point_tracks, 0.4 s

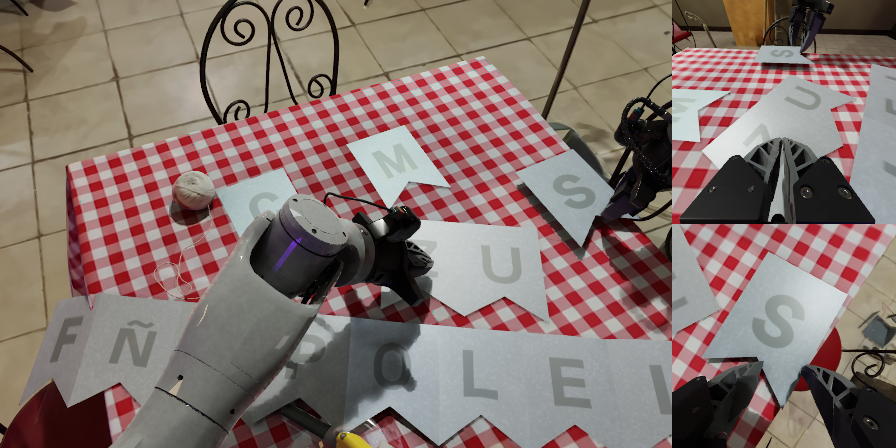R 426 -33 880, -23 44 87, 59 -65 48, 51. L 125 52 815, 68 10 73, 46 71 -52, 0. Camera 720, 0 -59 -81
0: (675.0, 159.8, 0.775)
1: (608.2, 217.2, 0.863)
2: (625.2, 187.6, 0.897)
10: (371.3, 256.2, 0.727)
11: (429.1, 266.5, 0.810)
12: (421.4, 255.9, 0.820)

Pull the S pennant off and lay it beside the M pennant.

0: (671.9, 166.2, 0.783)
1: (606.7, 221.1, 0.872)
2: (622.7, 193.9, 0.903)
10: (371.5, 256.2, 0.727)
11: (429.4, 266.6, 0.809)
12: (421.5, 255.8, 0.820)
